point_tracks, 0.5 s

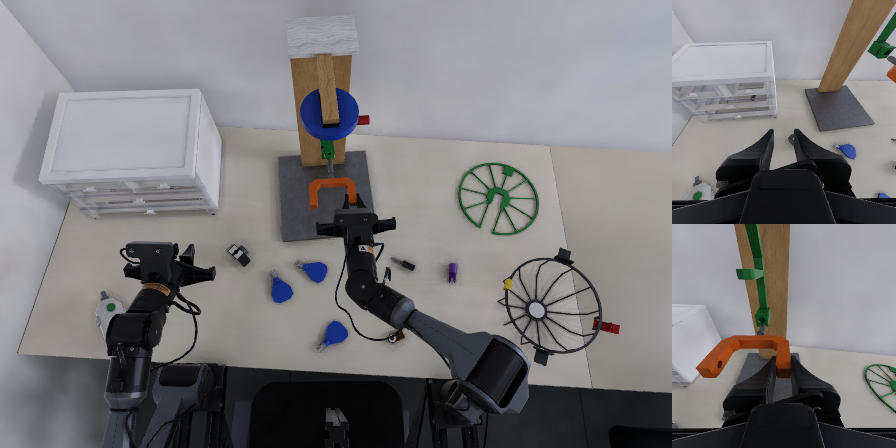R 36 -51 902, -8 -79 61, 100 -7 4, 16. L -307 53 835, 1 -51 86, 100 4 1, 25. Camera 1088, 2 -37 -93
0: (358.4, 246.0, 0.829)
1: (344.0, 201.0, 0.901)
2: (360.8, 199.9, 0.903)
10: (160.5, 289.4, 0.732)
11: (193.9, 251.0, 0.835)
12: (171.7, 250.2, 0.835)

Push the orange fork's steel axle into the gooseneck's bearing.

0: (357.4, 244.6, 0.824)
1: (345.8, 198.7, 0.894)
2: (355.1, 198.0, 0.895)
10: (161.5, 288.8, 0.733)
11: (195.0, 251.1, 0.837)
12: (173.0, 250.3, 0.837)
